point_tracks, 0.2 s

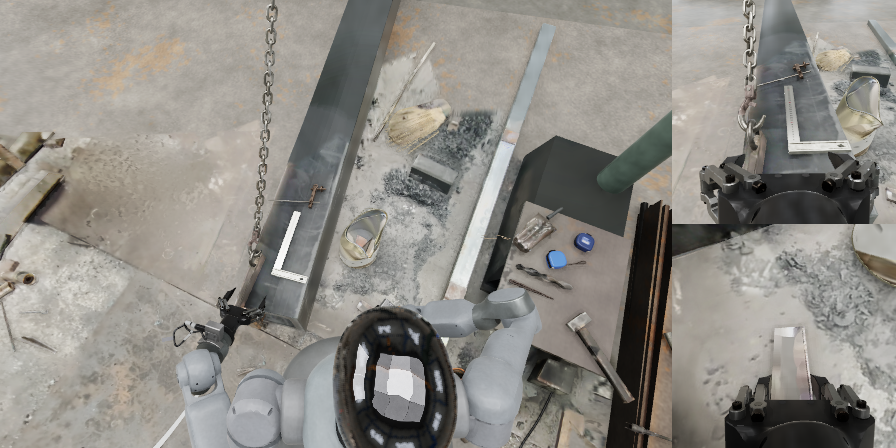R 144 356 1523, -31 14 94, 61 -73 31, 46. L -261 210 1162, 23 -48 85, 96 25 -12, 97. Camera 1546, -2 -41 -91
0: (385.1, 315.8, 1.410)
1: (367.2, 319.7, 1.513)
2: (376.8, 306.6, 1.533)
10: (232.6, 320.0, 1.061)
11: (268.5, 297.9, 1.155)
12: (232.8, 287.6, 1.169)

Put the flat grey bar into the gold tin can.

0: (384.9, 315.6, 1.408)
1: (370.3, 314.8, 1.517)
2: (373.3, 310.8, 1.523)
